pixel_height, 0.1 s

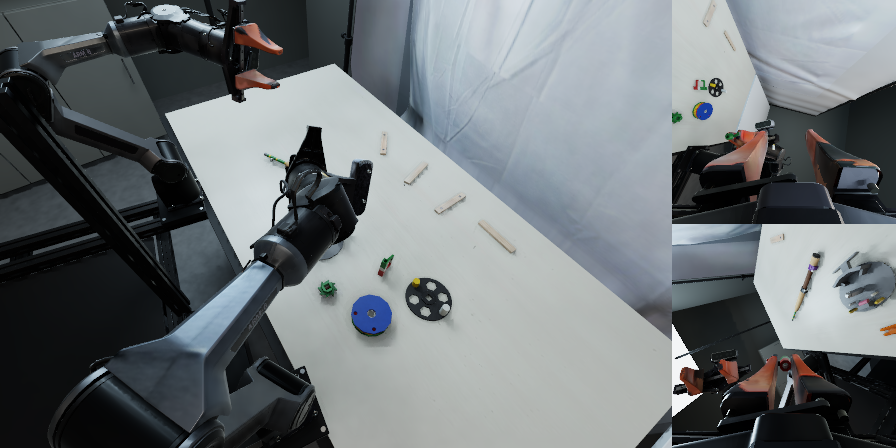R -57 401 421, -22 50 83, -17 82 -54, 13. L -107 285 557, 88 8 -46, 18 -97 16, 46. Camera 688, 1 79 61, 100 -1 0

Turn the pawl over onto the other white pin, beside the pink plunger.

R303162312513505505487 L274071403500505502495
